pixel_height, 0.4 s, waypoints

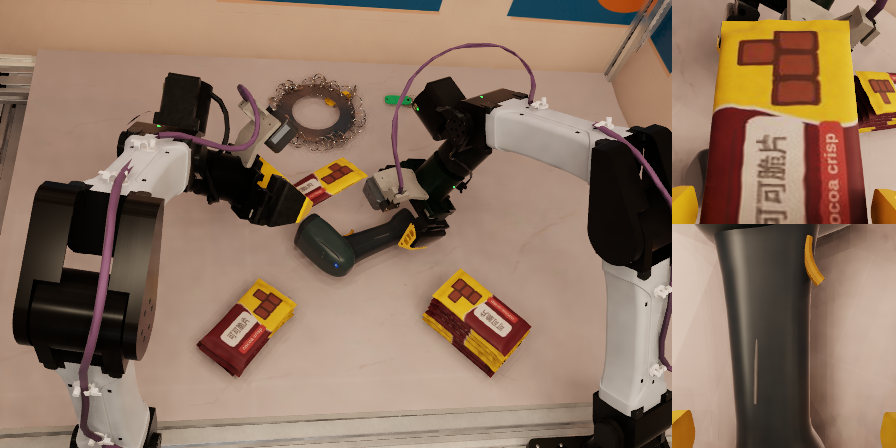R 208 833 631, -44 89 -13, -46 -9 88, 70. L 45 717 574, 87 46 21, 42 -43 -80, 66. Camera 887, 12 80 59, 99 -14 0

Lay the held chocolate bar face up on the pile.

R421194143488512518523 L307203156517517517459
